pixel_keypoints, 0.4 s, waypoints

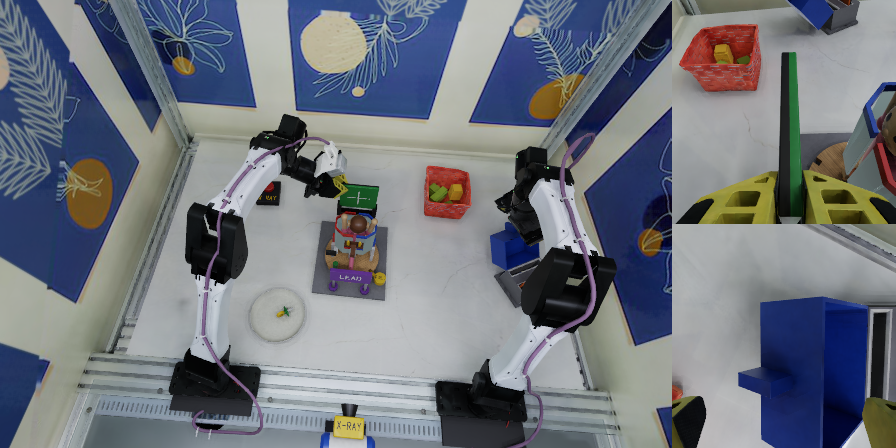R 470 1 950, 33 37 87, 38 79 -48, 80. L 22 -90 922, 86 32 40, -11 87 -47, 10. Camera 946, 2 -52 -85

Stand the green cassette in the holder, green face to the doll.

R687471501669476502695526499 L468426535508460536508451531
